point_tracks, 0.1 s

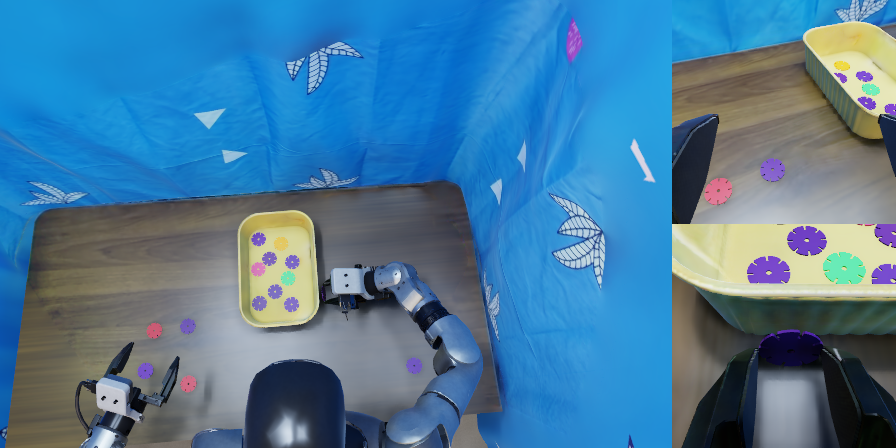R -15 144 1066, -80 25 55, -7 -94 32, 30. L -319 230 889, 29 -78 55, 96 27 -13, 82. Camera 1091, -1 -32 -95
0: (376.8, 282.1, 1.000)
1: (329.4, 304.6, 1.058)
2: (327.8, 281.0, 1.074)
10: (116.7, 424.5, 0.823)
11: (179.7, 364.5, 0.882)
12: (126.6, 347.0, 0.895)

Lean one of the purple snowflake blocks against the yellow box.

0: (374.1, 284.4, 1.011)
1: (327.9, 305.9, 1.071)
2: (326.4, 284.4, 1.086)
10: (116.7, 424.5, 0.823)
11: (179.8, 364.5, 0.882)
12: (126.7, 347.0, 0.895)
